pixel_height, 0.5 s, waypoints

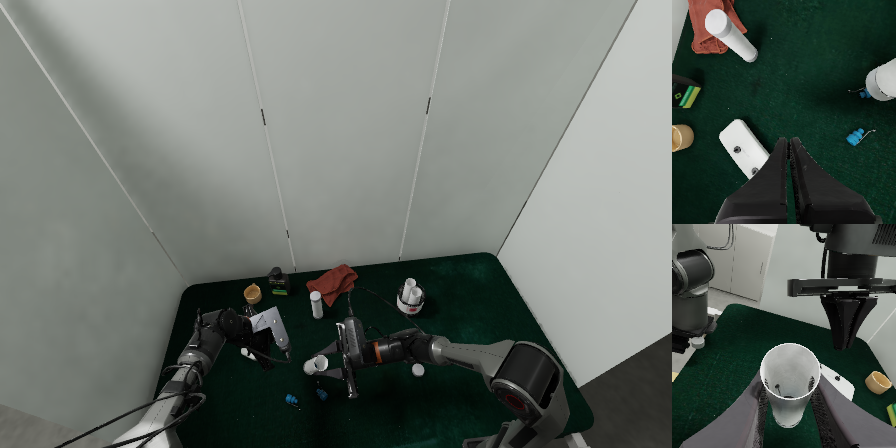R -64 750 273, -97 25 -8, -16 -31 94, 31. L -186 768 347, 29 90 33, 43 19 -88, 2. Camera 975, -2 71 70, 100 3 0

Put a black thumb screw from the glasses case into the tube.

R319364225499501499469 L293357287515525495498
